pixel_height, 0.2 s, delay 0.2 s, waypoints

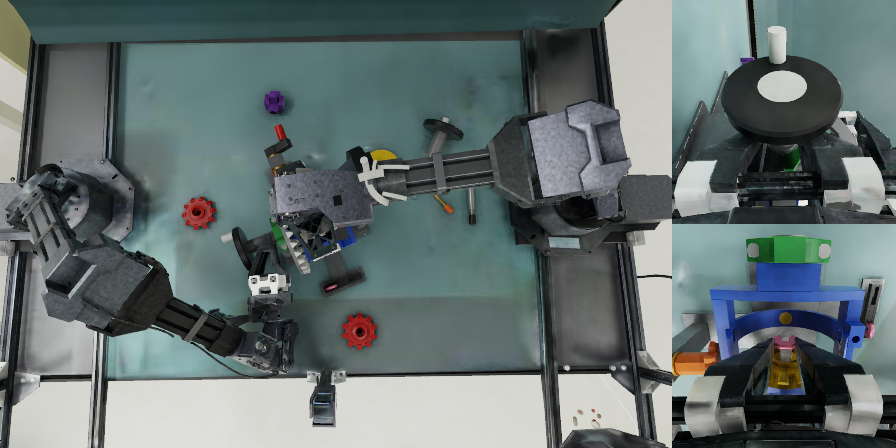R -25 683 124, 12 99 5, 39 0 -92, 21. L -108 708 86, -10 -2 99, -1 -100 -3, 23. Camera 797, 2 99 16, 100 -2 0

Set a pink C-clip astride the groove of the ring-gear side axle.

R315219109500500500490 L269241090500500501499
